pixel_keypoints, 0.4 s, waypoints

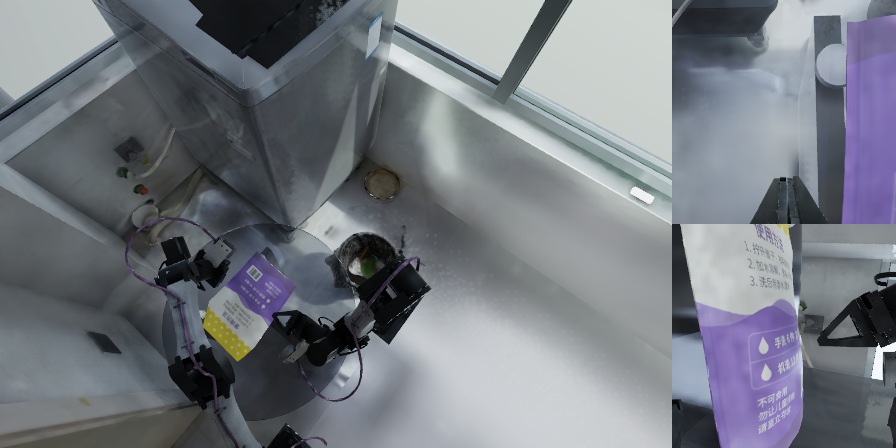R -149 276 1000, -87 -25 43, -28 -48 -83, 90. L -339 122 1078, 33 -7 94, 77 59 -22, 0. Camera 1116, 0 -39 -92

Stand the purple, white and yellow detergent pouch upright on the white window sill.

R479663534452647531436633535 L370576527399569522395563523
